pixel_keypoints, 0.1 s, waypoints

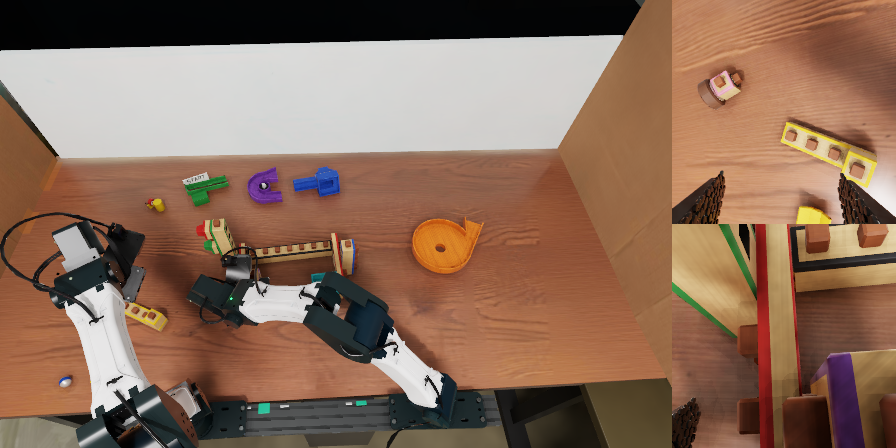R -227 156 1001, -12 -12 99, 99 -10 11, 91. L -447 108 836, -31 7 95, 90 33 27, 57. Camera 964, 0 -56 -83

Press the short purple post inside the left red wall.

R410612507399591509435585504 L271584500306587501263569500
